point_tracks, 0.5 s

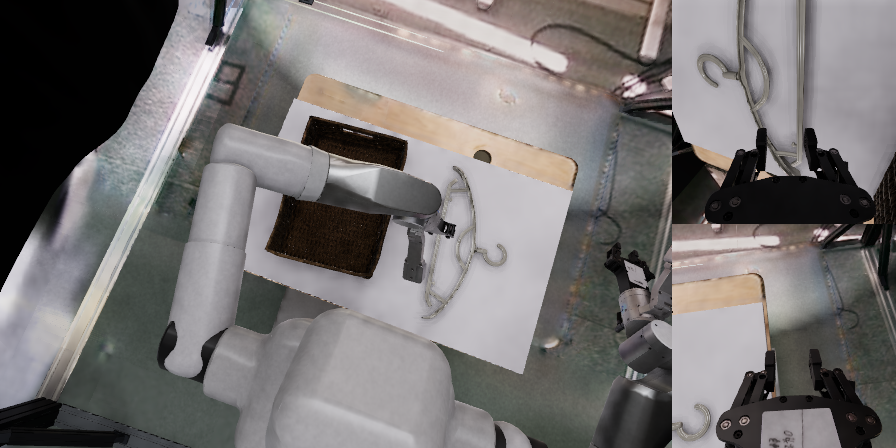R 607 63 941, 33 -58 75, 90 43 -6, 30. L 240 18 1046, 39 23 89, -88 -20 43, 33. Camera 1159, 0 -20 -98
0: (635.2, 293.5, 0.851)
1: (614.1, 248.6, 0.943)
2: (636.7, 259.1, 0.940)
10: (428.6, 219.7, 0.939)
11: (428.2, 229.6, 1.057)
12: (450.5, 234.3, 1.034)

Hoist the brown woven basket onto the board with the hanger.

0: (635.4, 293.3, 0.851)
1: (614.0, 248.4, 0.942)
2: (636.9, 259.0, 0.939)
10: (435.1, 211.6, 0.877)
11: (432.7, 222.4, 0.997)
12: (460.5, 228.1, 0.969)
